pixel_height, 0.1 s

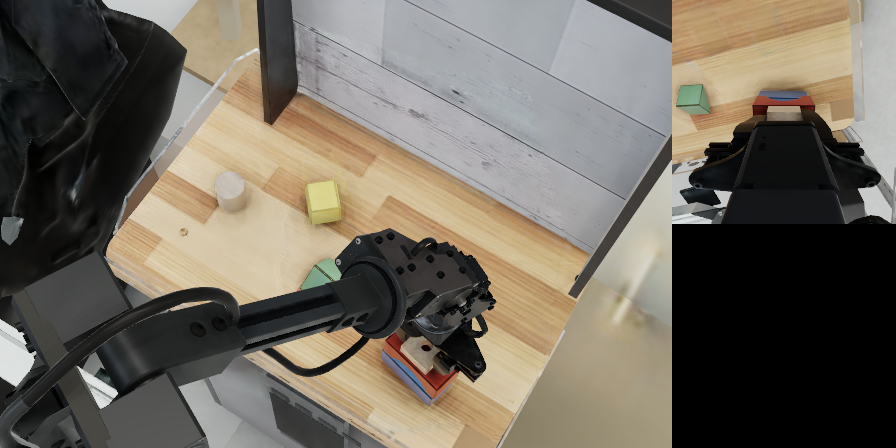R 74 773 227, 1 100 1, 70 0 -72, 29. Camera 855, 0 92 40, 100 0 0

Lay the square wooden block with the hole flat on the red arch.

R425345078500500501493
